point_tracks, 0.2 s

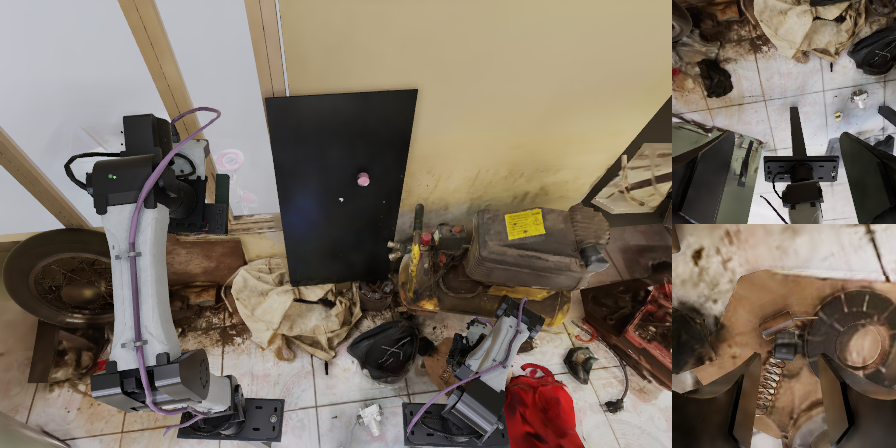R 407 430 1293, 20 -6 98, 95 27 -17, 47. L -248 6 718, 3 9 100, 100 4 -3, 87. Camera 1379, 0 -56 -83
0: (465.5, 371.7, 1.175)
1: (450.8, 352.7, 1.299)
2: (471.4, 359.4, 1.287)
10: (169.7, 220.9, 0.598)
11: (228.4, 228.5, 0.716)
12: (169.9, 226.3, 0.719)

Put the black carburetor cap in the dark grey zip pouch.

0: (463.8, 371.0, 1.184)
1: (450.5, 352.5, 1.308)
2: (470.6, 360.0, 1.295)
